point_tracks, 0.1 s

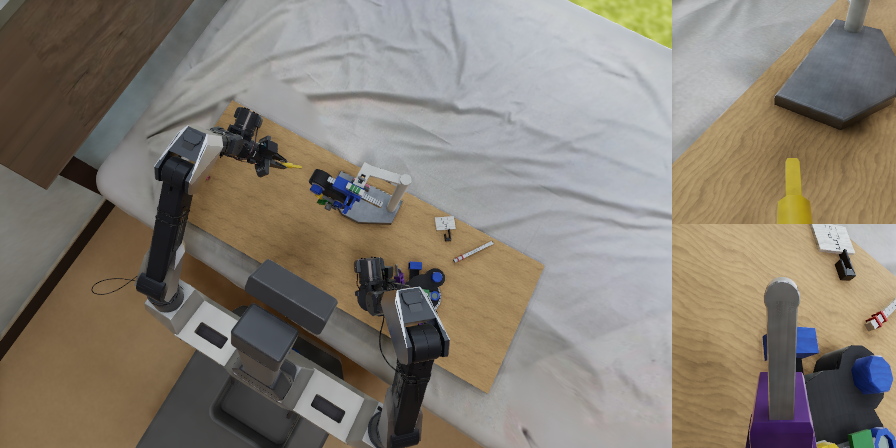R 180 177 1117, 52 -4 85, 85 4 -52, 24. L -159 -181 1183, 66 20 72, -1 96 -27, 14. Camera 1229, 0 -23 -97
0: (381.1, 293.6, 1.015)
1: (391.7, 284.7, 1.129)
2: (406.0, 286.7, 1.106)
10: (251.1, 150.8, 1.097)
11: (283.3, 169.5, 1.179)
12: (283.8, 159.0, 1.188)

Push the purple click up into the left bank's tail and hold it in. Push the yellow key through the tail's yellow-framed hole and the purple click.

0: (360.9, 285.2, 1.033)
1: (377.5, 270.4, 1.137)
2: (383.7, 271.6, 1.127)
10: (262.4, 156.7, 1.101)
11: (294.8, 179.2, 1.166)
12: (296.8, 173.3, 1.172)
